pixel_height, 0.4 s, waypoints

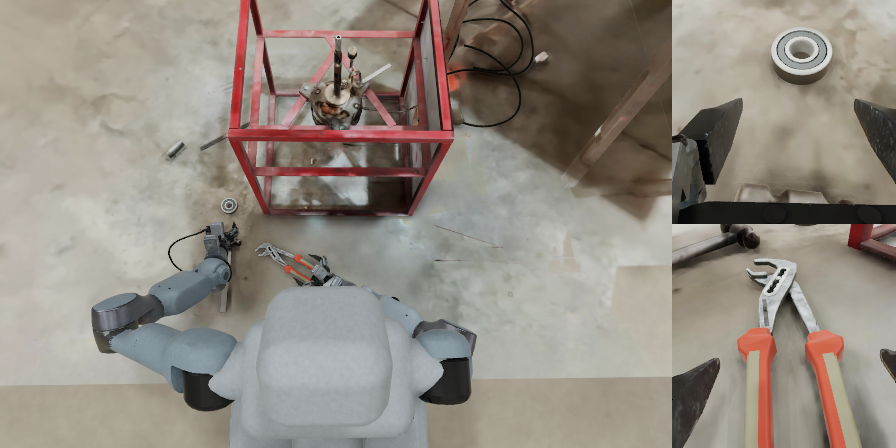R -118 1471 308, -74 44 50, 56 0 83, 101. L -406 1438 460, -11 65 76, 99 2 13, 70. Camera 1514, 1 95 31, 100 -1 0

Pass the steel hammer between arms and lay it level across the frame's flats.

R304267081499501499500 L224240082491509498499
